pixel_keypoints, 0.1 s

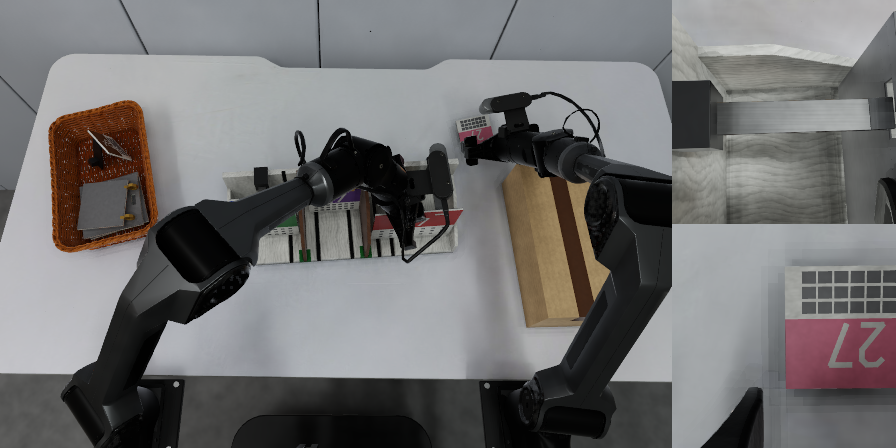R 308 -165 958, -14 -25 96, 97 -20 9, 96. L 141 -17 820, 49 29 82, 8 93 -37, 5. Camera 877, 1 -37 -93

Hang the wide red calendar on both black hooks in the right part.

R683386500624386500680370500 L553443507581488508580472506
